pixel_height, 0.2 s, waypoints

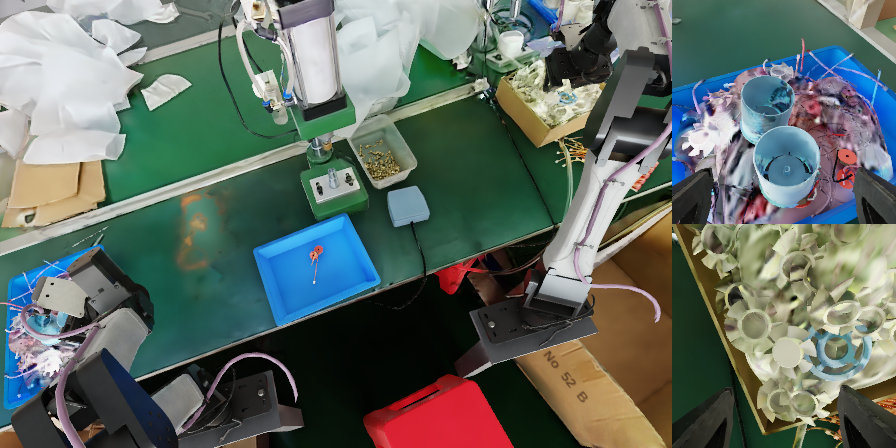R 416 667 652, -4 97 26, 100 2 9, 53. L -562 689 195, -89 45 5, 5 0 100, 71. Camera 809, -9 89 46, 100 10 0

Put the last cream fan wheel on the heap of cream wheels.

R563079160504499499499 L074312119500500500501
